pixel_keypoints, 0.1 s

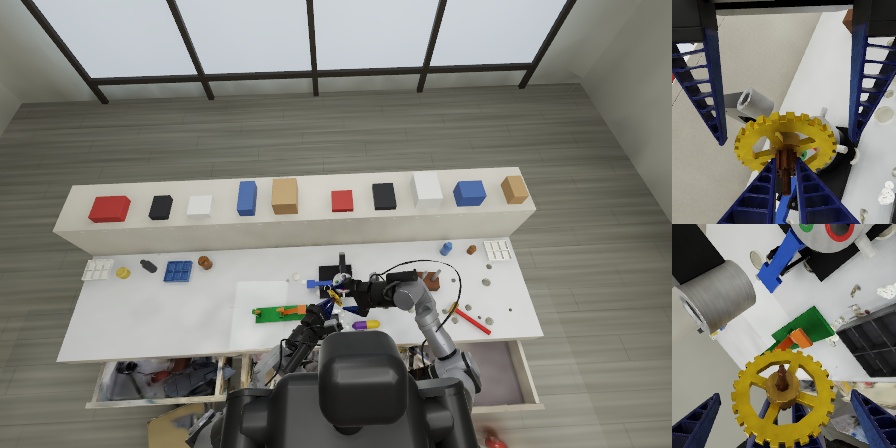R 12 271 1163, -76 15 63, 44 84 33, 95. L -14 283 1164, 55 -54 64, 43 84 33, 16. Camera 1317, 0 -49 -87

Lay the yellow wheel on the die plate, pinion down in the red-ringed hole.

R528610503494590502509628505 L477651500497618498495612502
